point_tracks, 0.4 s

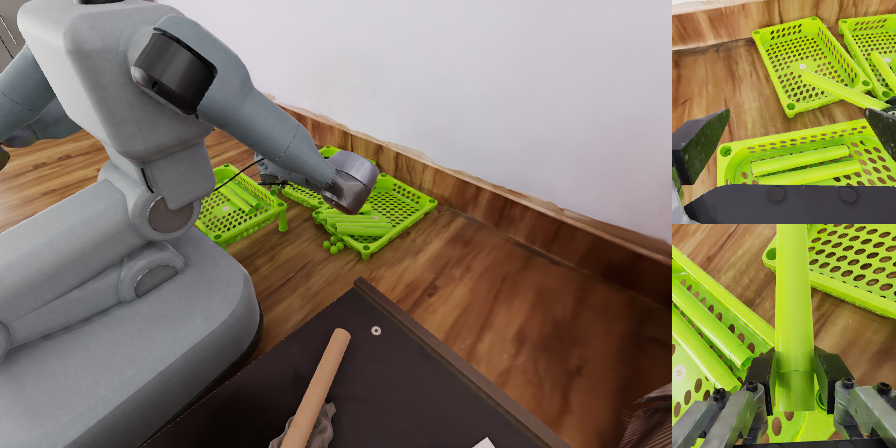R -229 -135 1216, -15 19 97, 98 17 12, 29. L -448 -354 1147, 68 12 72, 56 55 -62, 101. Camera 866, 0 -75 -66
0: (274.5, 178.1, 1.100)
1: (269.0, 187.3, 1.213)
2: (281.9, 189.6, 1.219)
10: (175.2, 112.2, 1.060)
11: (215.9, 131.0, 1.109)
12: (205.2, 118.8, 1.184)

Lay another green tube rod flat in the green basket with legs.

0: (260.4, 178.8, 1.100)
1: (255.4, 189.1, 1.209)
2: (260.8, 188.9, 1.215)
